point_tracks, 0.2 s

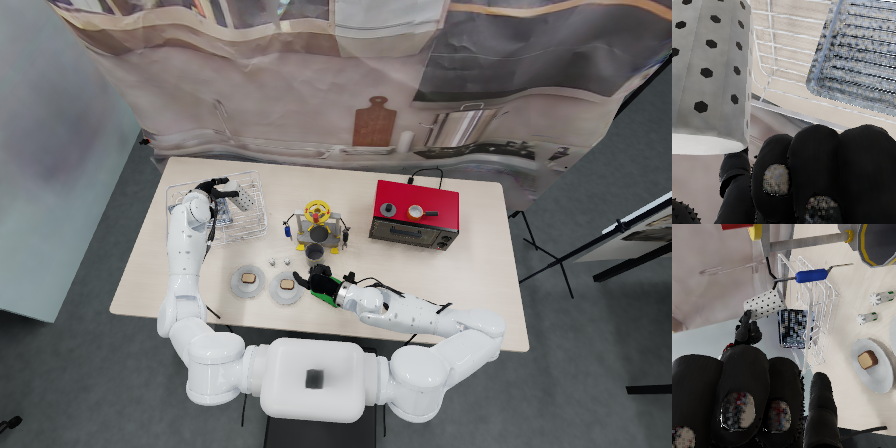R -68 158 1147, -15 -14 98, 87 44 20, 87, tips -55 -94 194, -51 -223 194, -4 -127 90, 6 -125 86, 10 -126 69. L -401 -117 1271, 72 12 68, -53 -54 66, 63, tips -50 114 192, -38 192 188, -11 134 94, -1 132 79, 10 126 67. Camera 1305, 1 -46 -89
0: (319.9, 281.2, 1.030)
1: (302.2, 263.8, 1.137)
2: (330.0, 276.9, 1.158)
3: (-0.055, -0.094, 0.194)
4: (-0.051, -0.223, 0.194)
5: (-0.004, -0.127, 0.090)
6: (0.006, -0.125, 0.086)
7: (0.010, -0.126, 0.069)
10: (198.2, 186.9, 1.189)
11: (226.5, 188.0, 1.298)
12: (233.5, 198.5, 1.244)
13: (-0.050, 0.114, 0.192)
14: (-0.038, 0.192, 0.188)
15: (-0.011, 0.134, 0.094)
16: (-0.001, 0.132, 0.079)
17: (0.010, 0.126, 0.067)

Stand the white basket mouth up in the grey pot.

0: (325.4, 284.5, 1.006)
1: (304.2, 265.8, 1.107)
2: (331.7, 280.4, 1.137)
10: (197.9, 190.2, 1.188)
11: (229.7, 193.2, 1.275)
12: (232.4, 198.0, 1.247)
14: (-0.038, 0.193, 0.188)
